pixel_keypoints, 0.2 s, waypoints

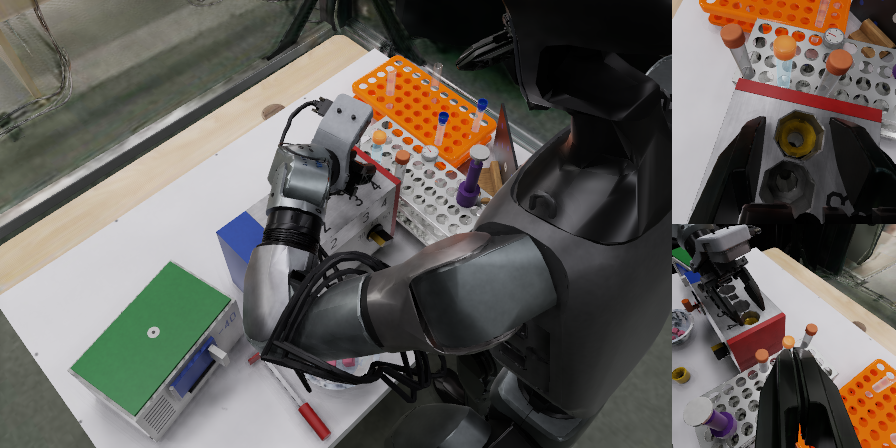R 168 -209 751, -90 34 27, -14 -82 56, 0. L 29 -81 797, 43 -13 89, 82 46 -33, 43. Camera 773, 0 -55 -84

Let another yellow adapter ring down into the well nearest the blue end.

R720201499630268500626253500 L481418496541426496501395498
